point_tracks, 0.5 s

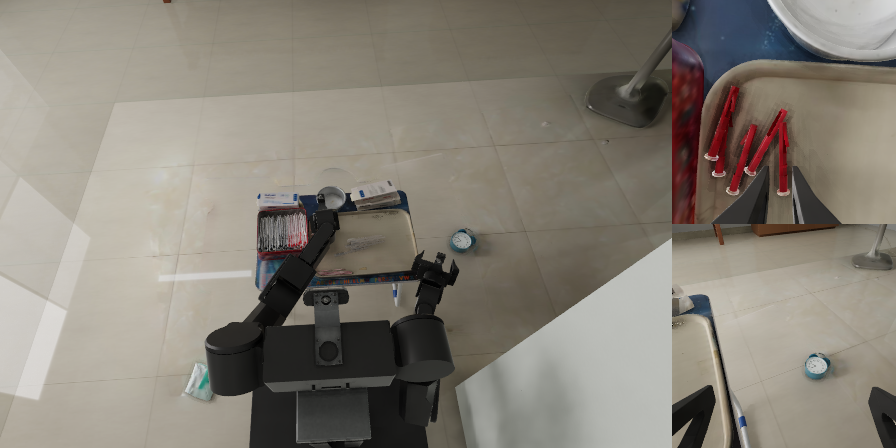R 349 117 1335, 35 -61 71, 93 30 -20, 99. L -44 12 1472, -3 19 98, 99 -14 6, 14. Camera 1294, -2 -52 -85
0: (431.5, 283.2, 1.250)
1: (420.7, 252.8, 1.347)
2: (454.9, 263.8, 1.323)
10: (324.7, 221.1, 1.354)
11: (329.0, 226.7, 1.473)
12: (320.0, 227.9, 1.471)

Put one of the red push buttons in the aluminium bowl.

0: (431.4, 283.3, 1.250)
1: (420.7, 252.8, 1.347)
2: (454.9, 263.8, 1.323)
10: (325.2, 223.4, 1.362)
11: (329.5, 229.0, 1.481)
12: (320.4, 230.3, 1.478)
